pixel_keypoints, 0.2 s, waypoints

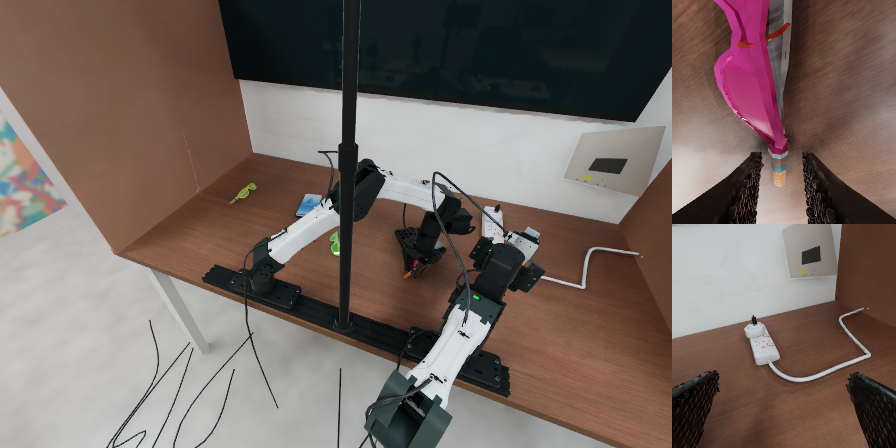R 426 68 700, 66 -38 65, 74 51 -44, 91. L 234 139 867, -17 83 52, 60 51 -61, 32. Camera 675, 0 -77 -63

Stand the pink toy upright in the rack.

R659578500651523500697561500 L590521500582575503571562497
